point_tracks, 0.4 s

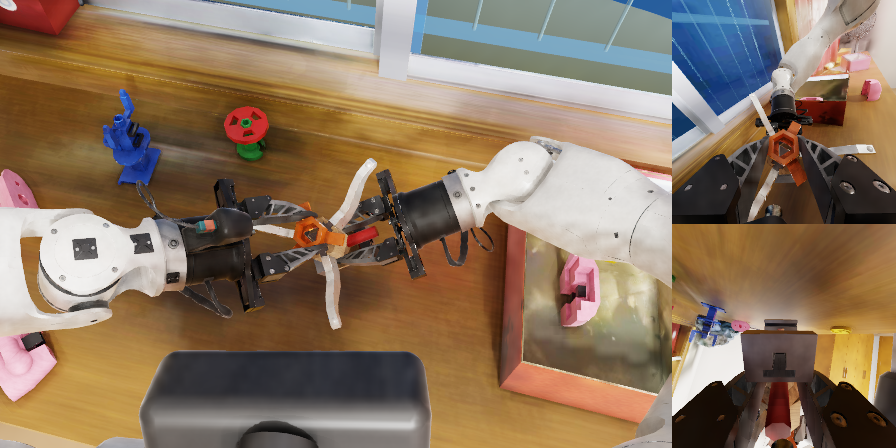R 2 27 818, -93 34 16, 28 92 -28, 30. L -32 11 727, 87 -11 49, 26 93 -27, 34. Camera 854, -1 -49 -87
0: (424.4, 213.2, 0.798)
1: (331.9, 226.9, 0.825)
2: (342.7, 262.2, 0.811)
10: (209.1, 246.0, 0.669)
11: (314.7, 254.8, 0.720)
12: (303.1, 212.0, 0.734)

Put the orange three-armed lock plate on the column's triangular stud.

0: (424.4, 213.2, 0.798)
1: (335.1, 237.4, 0.821)
2: (339.4, 251.6, 0.815)
10: (208.9, 247.0, 0.676)
11: (310.4, 241.1, 0.730)
12: (306.0, 225.2, 0.736)
